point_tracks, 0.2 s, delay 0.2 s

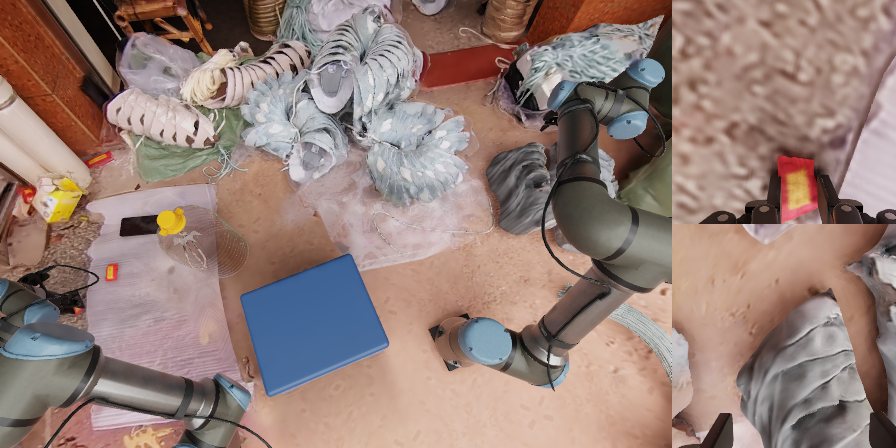R 728 -293 1123, -12 26 96, 85 52 -4, 88. L -890 288 1149, 0 35 94, 80 -56 21, 27. Camera 1172, 0 -35 -94
0: (583.0, 116.3, 1.008)
1: (539.4, 128.2, 1.125)
2: (567.5, 144.7, 1.121)
10: (48.0, 303.4, 1.037)
11: (82.8, 303.8, 1.154)
12: (69.6, 312.2, 1.144)

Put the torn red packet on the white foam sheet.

0: (583.0, 116.2, 1.008)
1: (539.4, 128.2, 1.125)
2: (567.5, 144.8, 1.121)
10: (46.9, 303.1, 1.030)
11: (78.3, 306.0, 1.145)
12: (72.6, 309.6, 1.141)
